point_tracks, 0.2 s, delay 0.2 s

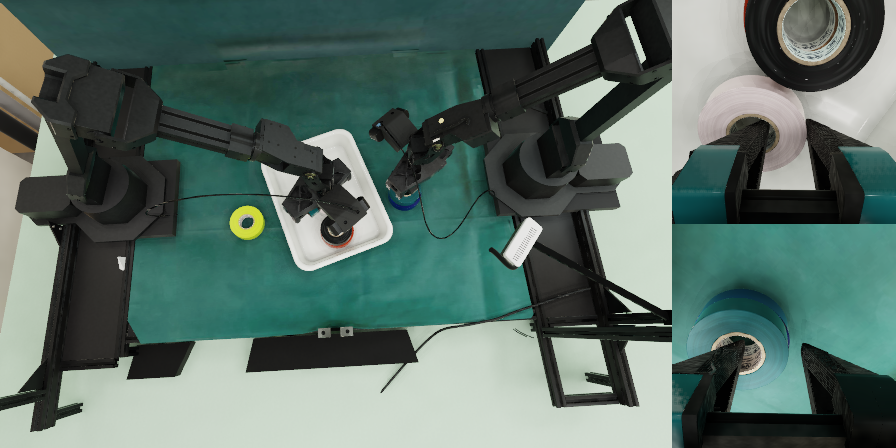R 175 -96 824, 2 28 96, 75 -64 17, 42. L -37 -47 817, 3 28 96, -75 64 -17, 26. Camera 807, -1 -28 -96
0: (424.6, 157.7, 0.709)
1: (403.4, 190.1, 0.819)
2: (422.9, 173.4, 0.830)
10: (315.3, 182.1, 0.702)
11: (311.8, 209.4, 0.813)
12: (327.4, 196.5, 0.821)

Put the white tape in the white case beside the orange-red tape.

0: (424.5, 157.8, 0.709)
1: (403.4, 190.2, 0.819)
2: (422.9, 173.4, 0.830)
10: (314.2, 185.7, 0.715)
11: (313.7, 208.2, 0.829)
12: (320.3, 202.7, 0.833)
